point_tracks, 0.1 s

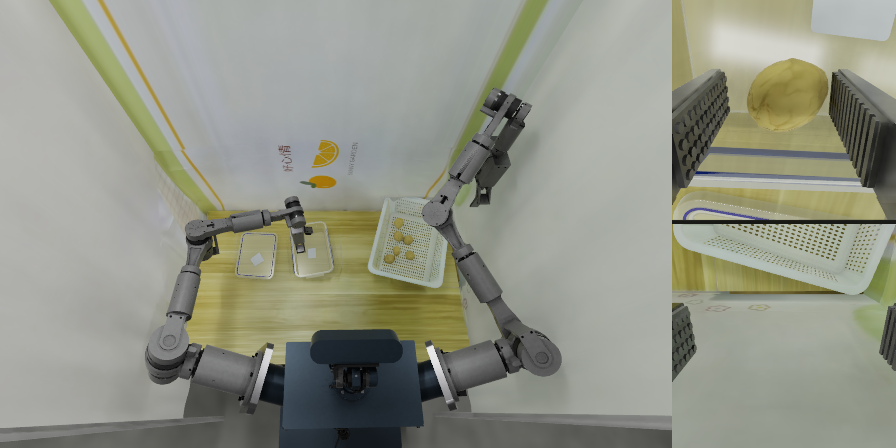R 405 -92 1084, -3 47 88, -2 -88 47, 81. L -141 77 1413, -1 45 89, 20 88 -44, 50. Camera 1324, 1 -46 -89
0: (486.4, 169.2, 0.979)
1: (473.9, 207.8, 1.060)
2: (467.5, 179.6, 1.108)
10: (297.4, 230.6, 1.305)
11: (301.3, 251.9, 1.397)
12: (298.6, 235.8, 1.428)

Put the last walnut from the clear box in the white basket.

0: (486.4, 169.1, 0.979)
1: (474.0, 207.8, 1.061)
2: (467.5, 179.6, 1.108)
10: (297.7, 231.5, 1.314)
11: (300.9, 250.3, 1.410)
12: (299.0, 239.5, 1.431)
